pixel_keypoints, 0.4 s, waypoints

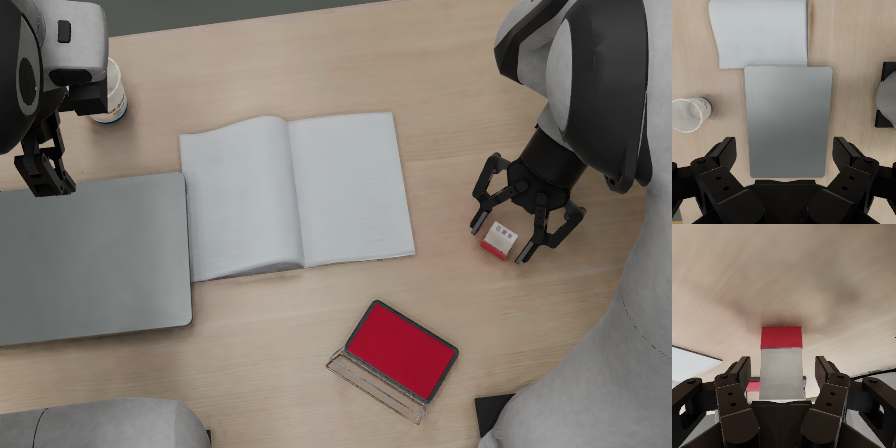R 212 19 1074, -42 78 46, 81 56 -20, 58. L -272 -78 836, 1 37 93, 11 92 -37, 85. Camera 1060, 0 -33 -94

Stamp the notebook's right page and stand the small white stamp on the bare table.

R751325462662413466734481460
